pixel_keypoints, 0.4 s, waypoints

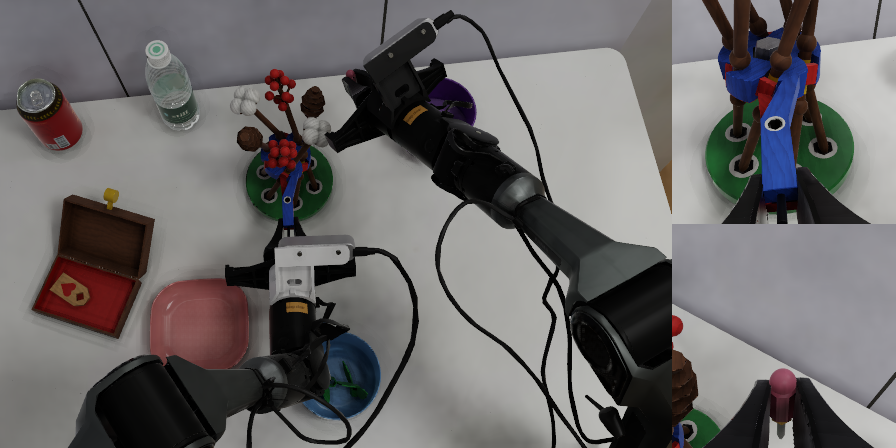R 24 -176 932, -50 -50 71, 80 -58 15, 11. L -62 6 993, -8 -74 67, 100 -7 4, 14. Camera 1018, 0 -35 -94

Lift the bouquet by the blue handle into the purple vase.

R591358544517333536527311534 L456615497460503496445505497
